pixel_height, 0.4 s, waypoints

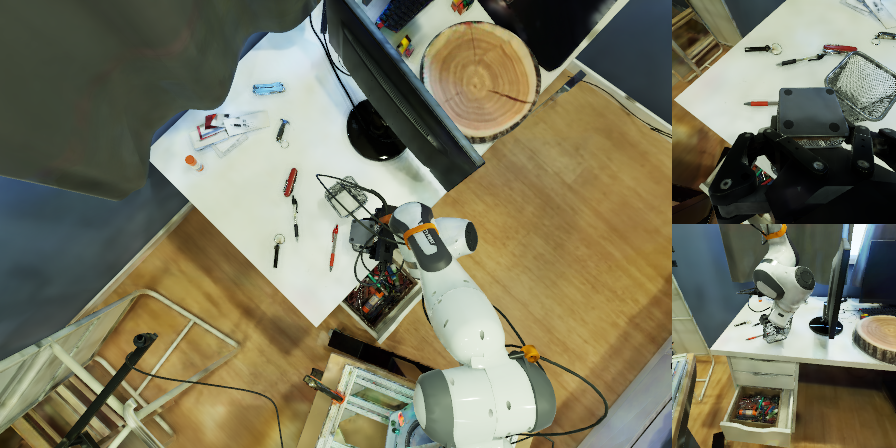R 80 1358 116, -66 75 8, 13 1 99, 76. Camera 1474, 0 99 10, 100 0 0

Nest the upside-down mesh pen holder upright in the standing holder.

R362237121502467468460
